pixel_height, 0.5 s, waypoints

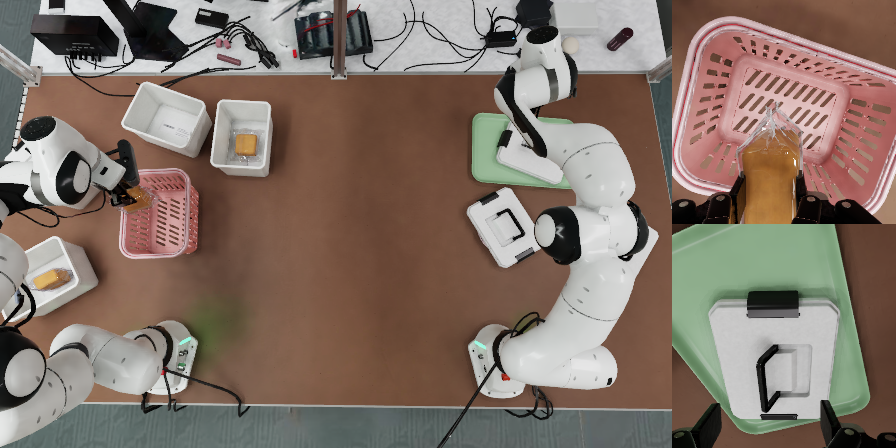R 634 1125 562, 37 91 -17, 40 0 92, 77. L -589 1057 295, 3 99 -13, 33 -13 -93, 39. Camera 1302, 0 98 19, 100 0 0

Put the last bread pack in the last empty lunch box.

R530138089501500500501 L131162270504470502501
